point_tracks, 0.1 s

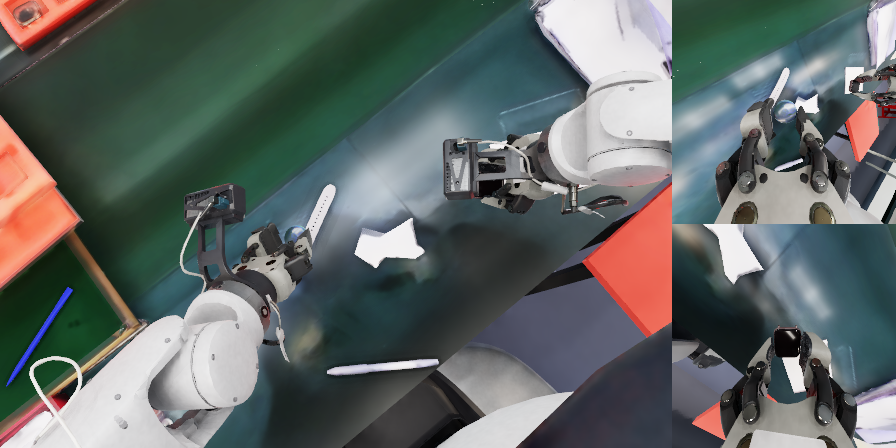R 204 -52 878, -36 17 92, 2 -98 19, 36. L -53 22 814, 32 -45 83, 87 -20 -44, 28. Camera 909, 0 -19 -98
0: (547.4, 161.6, 0.768)
1: (489.2, 205.5, 0.873)
2: (488.1, 165.0, 0.884)
10: (252.3, 294.4, 0.714)
11: (310.0, 238.0, 0.803)
12: (277.1, 245.3, 0.824)

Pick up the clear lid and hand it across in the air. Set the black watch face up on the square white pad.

0: (567.4, 152.6, 0.778)
1: (507.9, 181.6, 0.887)
2: (508.6, 167.4, 0.891)
10: (267.7, 273.4, 0.720)
11: (320.7, 224.1, 0.812)
12: (307.2, 226.5, 0.822)
